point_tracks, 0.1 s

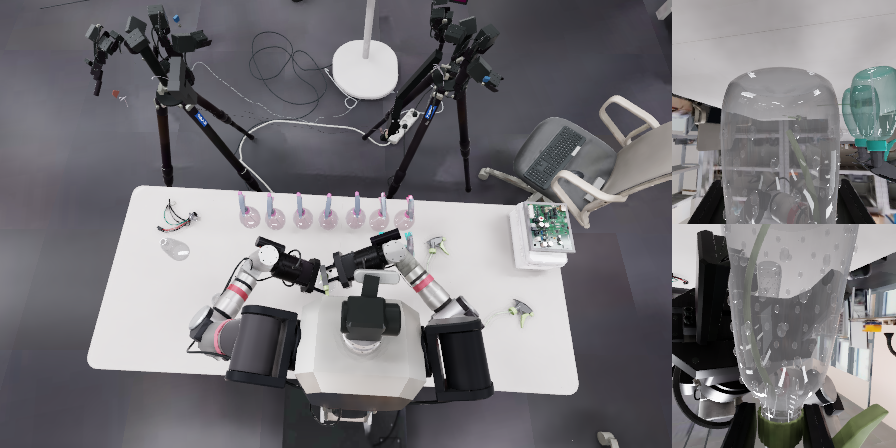R -35 170 1147, -92 35 18, 29 91 -30, 28. L -37 200 1230, 83 37 42, 25 -92 31, 65. Camera 1386, 0 -32 -95
0: (359.6, 264.2, 1.126)
1: (323.3, 269.2, 1.154)
2: (327.4, 283.2, 1.140)
10: (295.2, 270.4, 1.179)
11: (328.4, 269.5, 1.243)
12: (322.2, 292.9, 1.217)

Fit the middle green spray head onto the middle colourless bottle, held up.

0: (359.7, 264.2, 1.126)
1: (322.8, 267.5, 1.156)
2: (328.0, 285.1, 1.139)
10: (295.2, 270.4, 1.179)
11: (327.0, 275.0, 1.237)
12: (323.7, 287.2, 1.223)
